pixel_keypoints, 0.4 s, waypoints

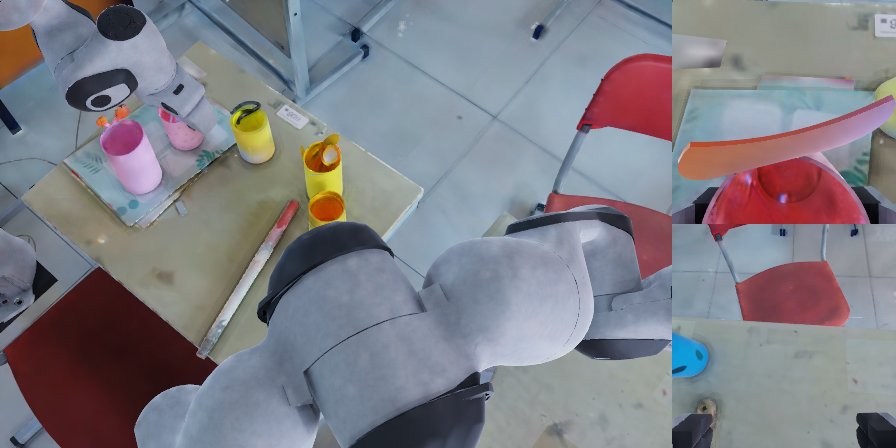R 437 139 994, 17 23 96, 79 55 -27, 78. L -299 -207 1286, 8 34 94, 82 51 -25, 63. Camera 1149, 0 -44 -90

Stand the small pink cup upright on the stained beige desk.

R822630499767613500831674499 L321278491356345492326316491
